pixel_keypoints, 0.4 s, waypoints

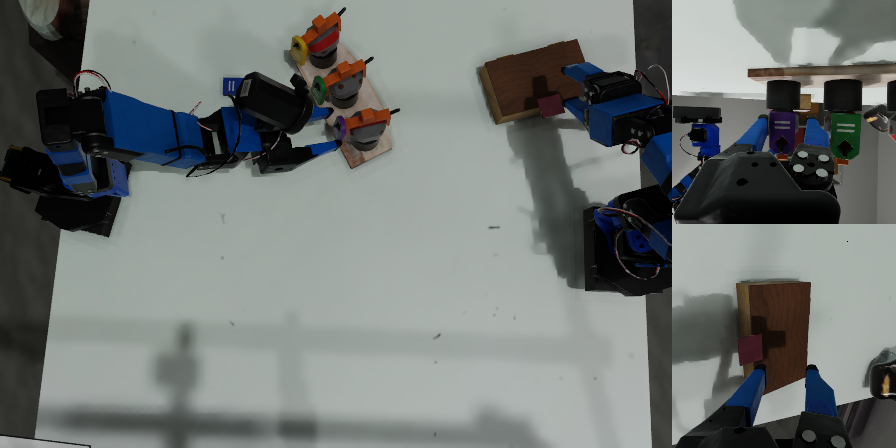R 278 -157 656, -15 -41 90, -22 -87 -44, 32. L -14 -112 690, 88 -11 46, -22 -96 19, 35. Camera 722, 0 -16 -99

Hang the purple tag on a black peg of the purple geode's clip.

R803335500738334502737262499 L363372476458330475469400474
